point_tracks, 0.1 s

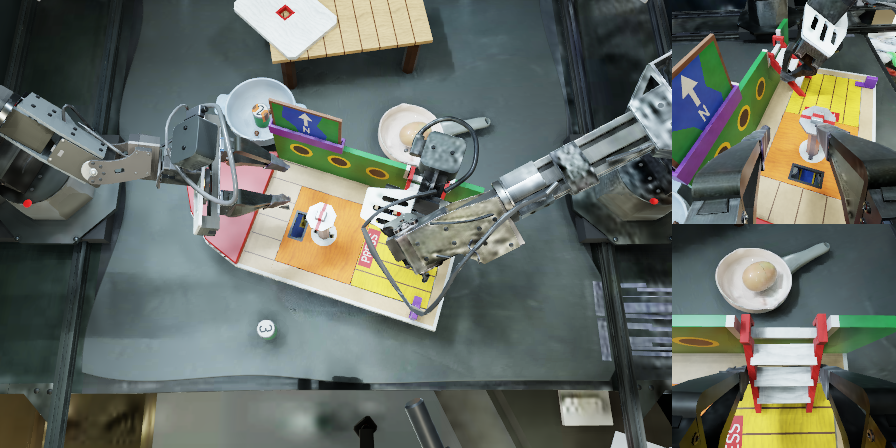R 124 -27 752, 18 -25 95, 95 30 -10, 57. L -73 -54 678, 94 8 34, 3 95 -30, 35. Camera 825, 1 -30 -95
0: (418.3, 226.3, 0.638)
1: (395.1, 197.8, 0.756)
2: (445.9, 213.2, 0.748)
10: (186.8, 173.2, 0.637)
11: (280.9, 202.8, 0.670)
12: (280.9, 164.0, 0.687)

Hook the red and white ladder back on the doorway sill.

0: (416.7, 228.3, 0.646)
1: (399.0, 201.3, 0.764)
2: (439.2, 213.5, 0.757)
10: (186.8, 173.1, 0.637)
11: (280.9, 202.6, 0.670)
12: (280.9, 164.1, 0.687)
